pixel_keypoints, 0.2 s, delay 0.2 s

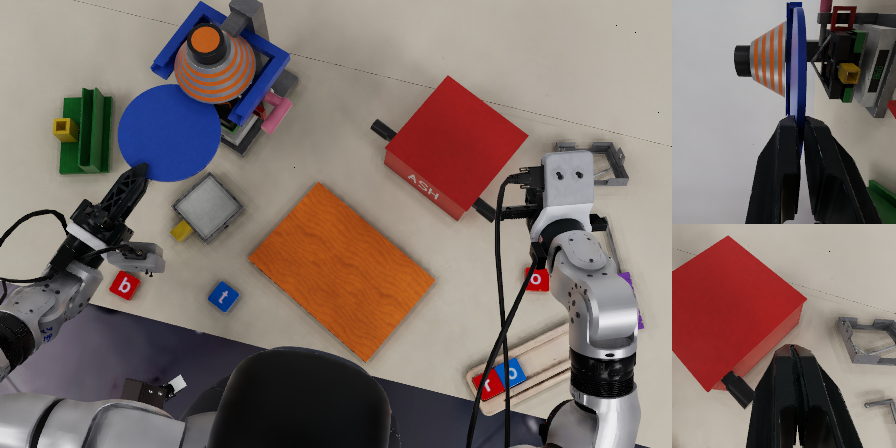R 232 -49 821, -7 -61 79, 100 -8 2, 0. L -231 -61 829, 54 -82 19, 0 23 97, 4. Camera 911, 0 -23 -97

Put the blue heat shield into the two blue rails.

R729534500 L257527507320407505316400510
